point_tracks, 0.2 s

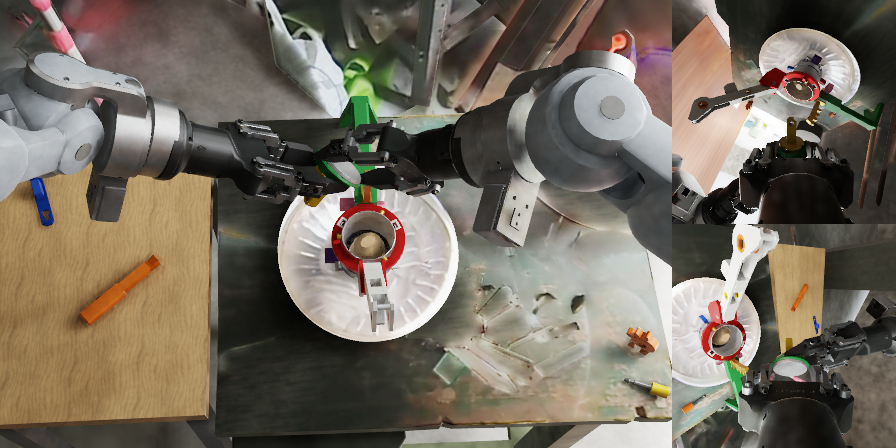R 5 -59 862, -68 5 73, -69 -37 -62, 58. L -6 -52 867, 84 13 52, -33 -64 69, 44. Camera 959, 0 -44 -90
0: (426.7, 156.5, 0.774)
1: (365.4, 183.2, 0.886)
2: (314.4, 153.1, 0.838)
10: (227.8, 155.6, 0.804)
11: (320.6, 157.8, 0.890)
12: (340.5, 193.9, 0.845)

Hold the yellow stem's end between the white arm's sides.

0: (426.8, 156.5, 0.774)
1: (370.1, 185.9, 0.891)
2: (309.2, 149.9, 0.833)
10: (226.7, 155.3, 0.805)
11: (326.3, 169.5, 0.875)
12: (332.5, 180.7, 0.861)
